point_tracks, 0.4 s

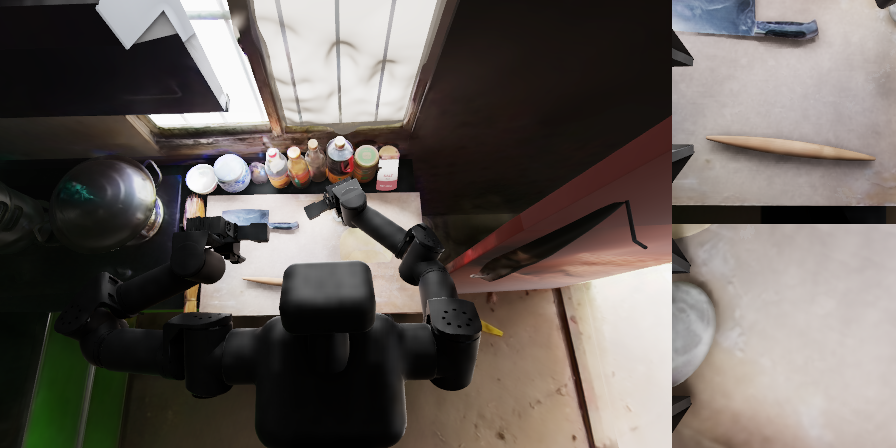R 16 -41 1316, 1 29 96, -44 -86 27, 83. L -278 72 1035, 11 29 95, 3 96 -29, 56. Camera 1264, -1 -29 -96
0: (340.3, 201.5, 1.202)
1: (346.4, 224.8, 1.303)
2: (334.2, 201.3, 1.330)
10: (224.1, 238.1, 0.920)
11: (240.4, 261.2, 1.023)
12: (241.7, 236.0, 1.046)

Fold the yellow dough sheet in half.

0: (340.6, 201.0, 1.202)
1: (347.0, 224.7, 1.302)
2: (334.4, 200.5, 1.331)
10: (224.1, 238.2, 0.920)
11: (240.4, 261.0, 1.024)
12: (241.7, 236.2, 1.045)
